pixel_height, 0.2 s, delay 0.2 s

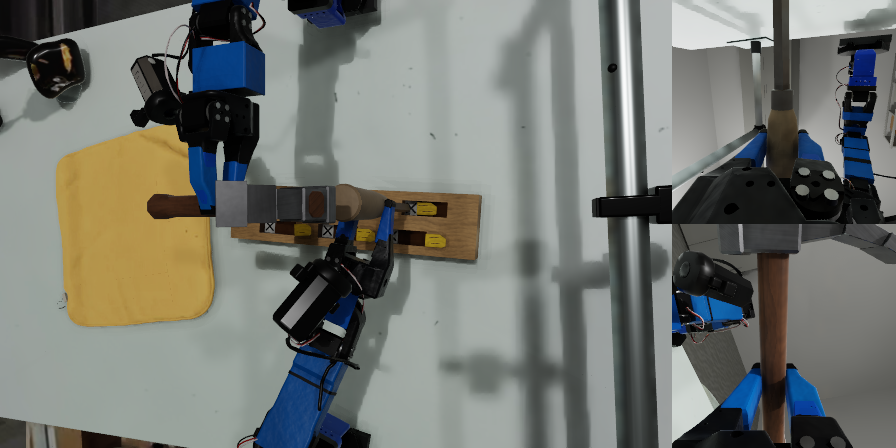R -269 371 19, -1 1 -100, -22 -98 -1, 17. L -174 525 11, 33 8 94, -94 -1 33, 29. Camera 699, -38 93 -1, 93 38 0

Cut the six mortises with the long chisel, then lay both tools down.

R200196346500500492483 L371208175500500500471
